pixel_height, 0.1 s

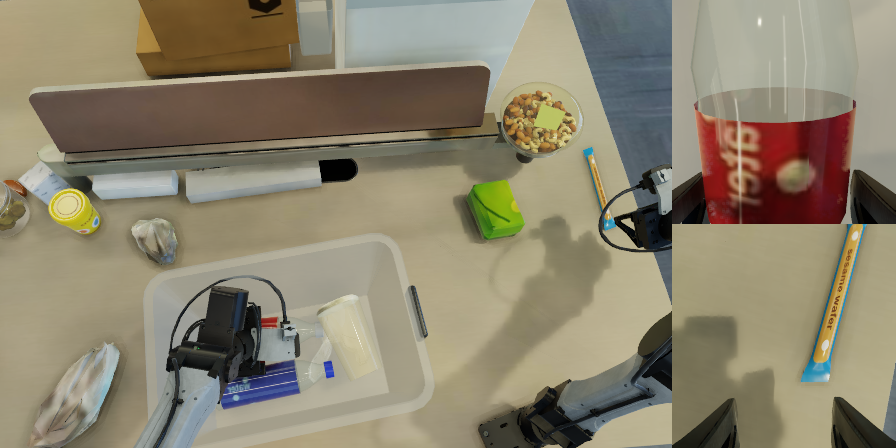R 554 836 372, -20 83 53, 94 1 35, 47. L -150 911 165, 15 93 33, 9 32 -94, 70. Camera 951, 0 92 39, 100 0 0

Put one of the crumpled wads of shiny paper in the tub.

R632217115500500500501 L249332091504497499499
